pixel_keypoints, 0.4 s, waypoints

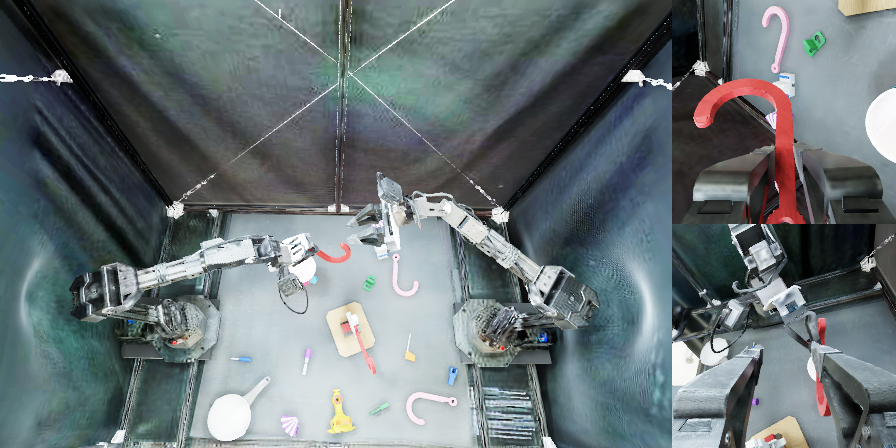R 36 20 899, -94 23 26, 1 -72 70, 35. L -59 76 1042, 65 10 76, -70 46 54, 12. Camera 1240, 1 -44 -90

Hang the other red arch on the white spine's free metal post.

R568494542523528553523502557 L446537496477542492482537498
